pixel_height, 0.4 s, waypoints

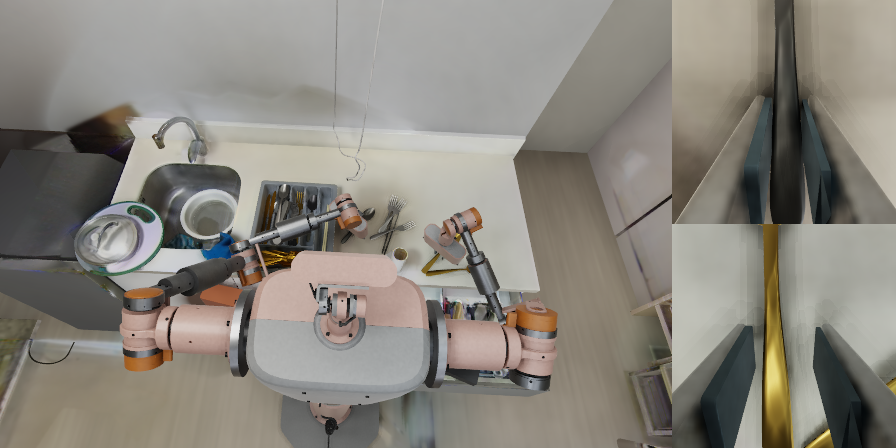R 393 1262 591, 18 97 18, 71 0 -71, 26. L 86 1279 690, 15 97 17, 74 0 -67, 13. Camera 1293, 2 87 49, 100 -2 0

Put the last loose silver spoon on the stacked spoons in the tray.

R441252037501500500498 L353229025500500500487
